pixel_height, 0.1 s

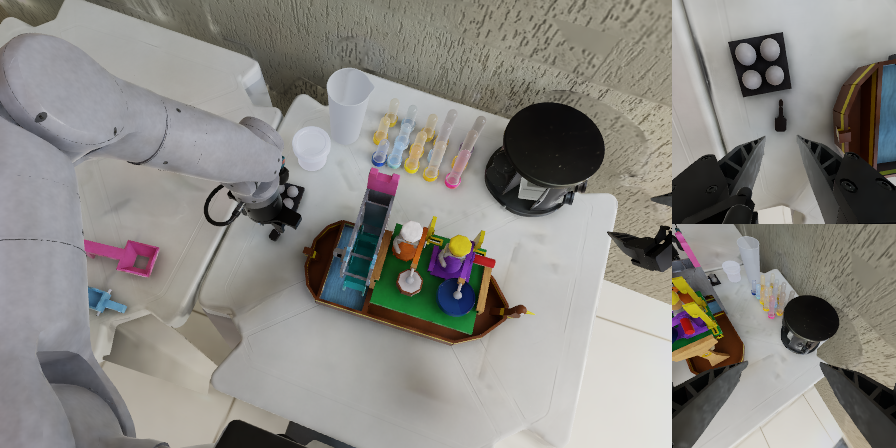R 431 608 268, -25 78 57, 81 -16 57, 82. L -131 844 348, 0 100 -3, 89 -1 -46, 36. Camera 897, 0 92 39, 100 0 0

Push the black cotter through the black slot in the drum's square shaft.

R636218289500500500501 L270232038500501500499
